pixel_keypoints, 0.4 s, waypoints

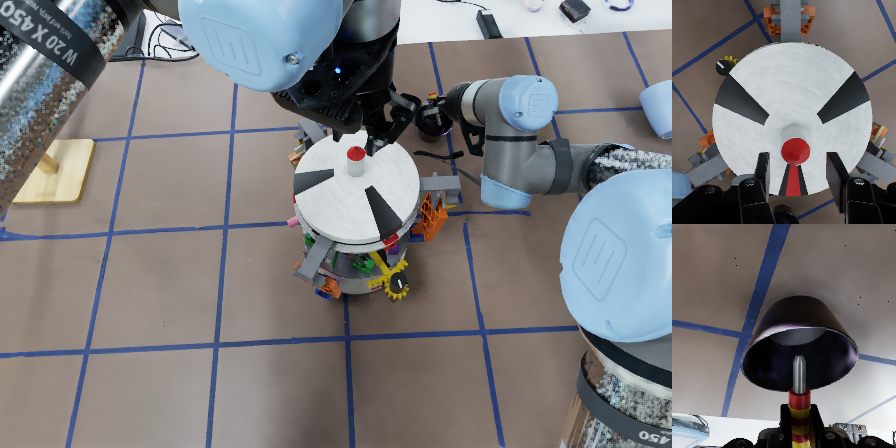R 206 -252 898, -22 -28 94, -93 34 -12, 14. L 24 -104 527, 4 43 90, -88 -41 23, 43. Camera 803, -4 -42 -91

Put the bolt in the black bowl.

R627323503603319502594323504 L520264503499362501541388503
